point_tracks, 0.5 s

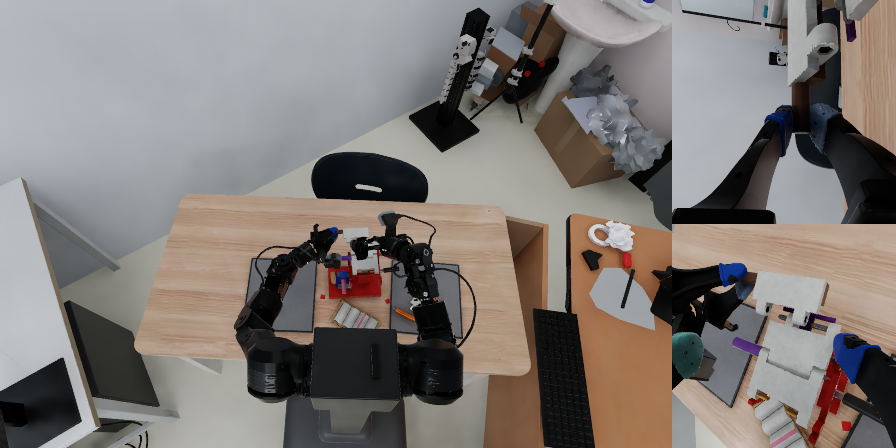R 92 49 1130, -54 -13 83, 84 -10 53, 94. L -4 26 1205, 72 -51 47, 2 69 73, 12. Camera 1246, -2 -47 -88
0: (396.8, 248.9, 1.031)
1: (352.1, 243.8, 1.100)
2: (384.0, 238.7, 1.161)
10: (304.5, 254.4, 1.149)
11: (334.6, 236.2, 1.217)
12: (334.4, 229.0, 1.193)

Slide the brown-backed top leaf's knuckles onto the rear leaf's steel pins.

0: (396.8, 248.9, 1.031)
1: (352.0, 244.0, 1.100)
2: (384.2, 238.7, 1.161)
10: (304.9, 257.3, 1.159)
11: (334.6, 238.0, 1.223)
12: (334.5, 233.6, 1.208)
